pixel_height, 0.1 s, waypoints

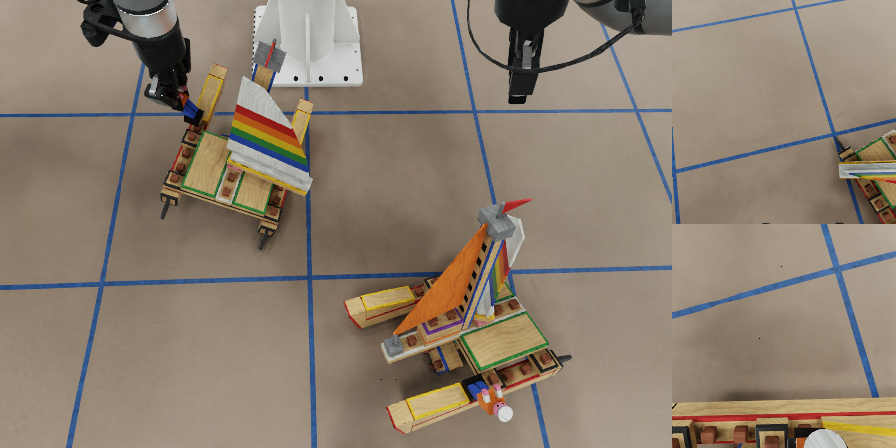R -257 641 533, -5 100 1, 22 0 97, 28. L 264 437 407, 29 96 -5, -20 0 -98, 46. Camera 816, 4 91 41, 100 -5 0

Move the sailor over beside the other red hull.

R183104164499497499472 L518084379500501500501
